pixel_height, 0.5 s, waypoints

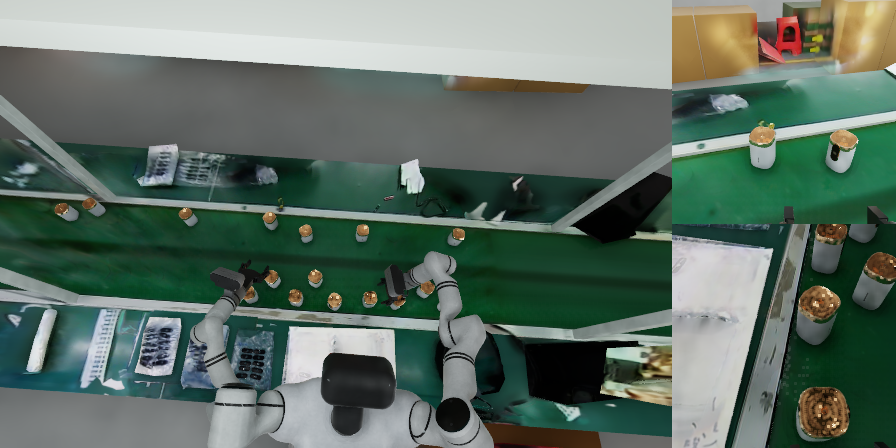R 201 1281 299, -42 91 -6, -15 0 99, 64. L -254 1193 370, 27 59 76, 95 -2 -32, 64. Camera 1385, 2 91 41, 100 -2 0

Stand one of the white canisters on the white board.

R371297077500500500500
